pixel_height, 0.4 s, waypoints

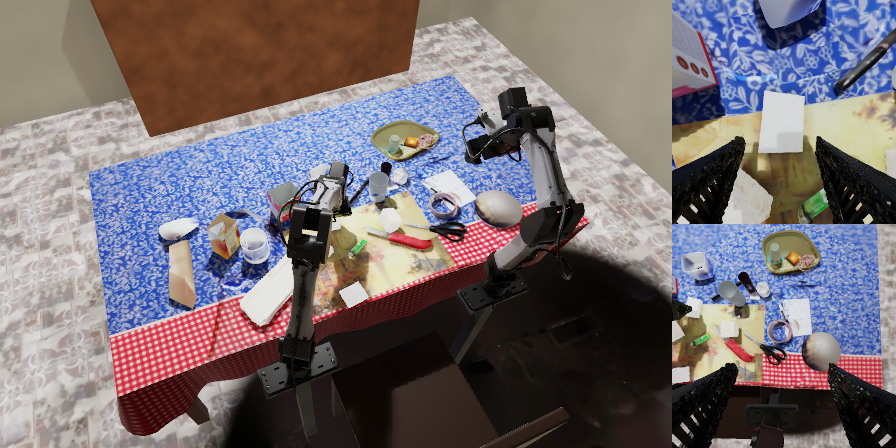R 414 910 922, -19 88 43, 92 1 39, 93. L -16 1177 910, -7 94 34, 98 -1 22, 75. Camera 1233, 0 80 60, 100 0 0

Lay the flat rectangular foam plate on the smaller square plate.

R482154323500500500501 L330221005500501501501
